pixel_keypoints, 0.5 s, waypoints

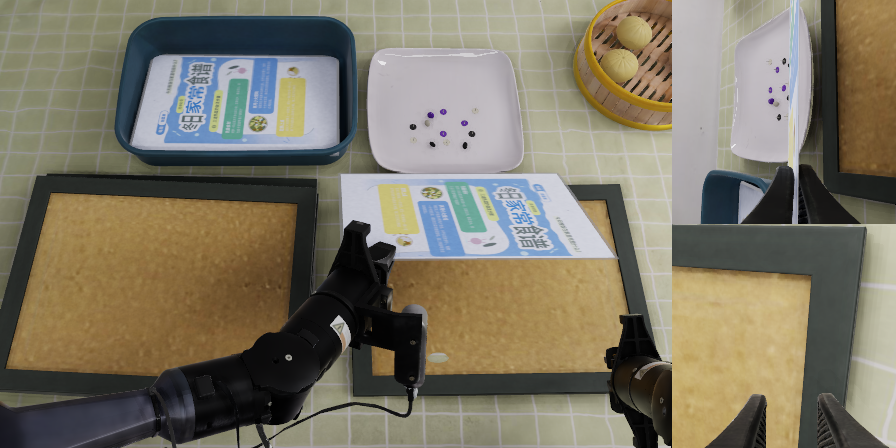R 342 178 789, 10 7 99, 8 99 -8, 20. L 53 34 720, 46 -44 77, 0 86 50, 1. Camera 866, 0 -41 -91

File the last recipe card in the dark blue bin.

R819745500779697500782741500 L419546458485466455484447456
